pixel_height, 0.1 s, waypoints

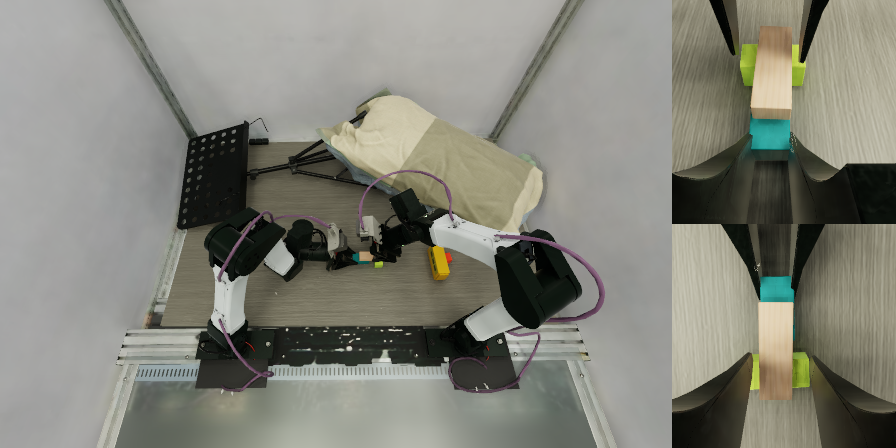R 92 799 355, -69 73 1, 0 -2 100, 46. L 34 836 353, 98 20 2, 2 0 -100, 26. Camera 854, -3 87 49, 100 3 0

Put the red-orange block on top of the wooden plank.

R394248088522501500501 L354260014498499502474
